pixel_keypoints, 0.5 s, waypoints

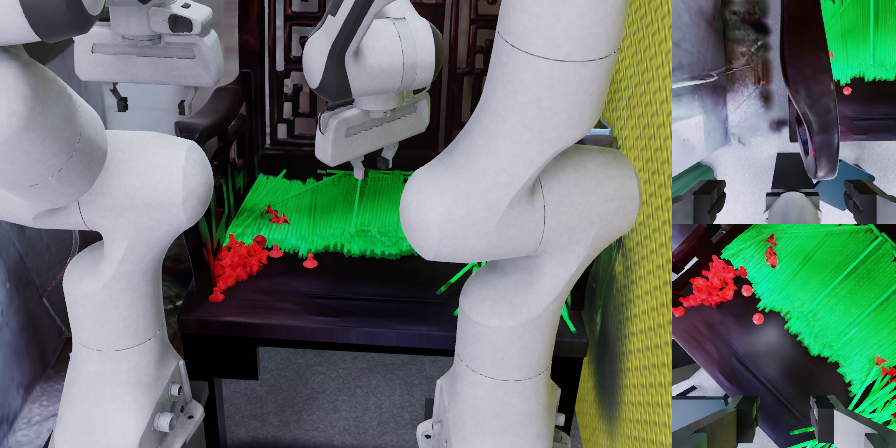R 56 -88 1294, 0 85 52, 77 -33 55, 34. L -256 -166 1187, -1 88 47, 99 7 -10, 78. Camera 766, 0 -87 -50

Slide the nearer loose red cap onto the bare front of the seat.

R470409575467521563478496575 L309197500351327500284322500
